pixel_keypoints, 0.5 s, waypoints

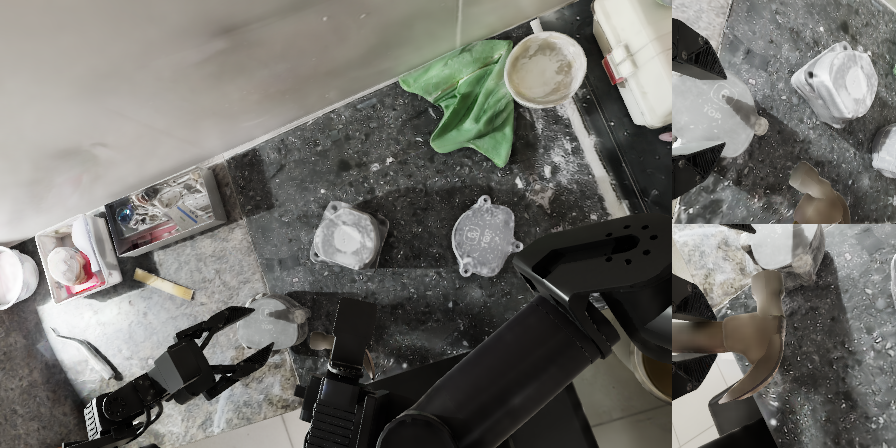R -2 250 752, -1 21 98, 97 22 -4, 28. L -128 174 814, 66 -29 69, 53 84 -16, 58. Camera 858, -23 -5 -97

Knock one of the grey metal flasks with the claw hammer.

R499762500492743499505748501 L364709514433678515417635510
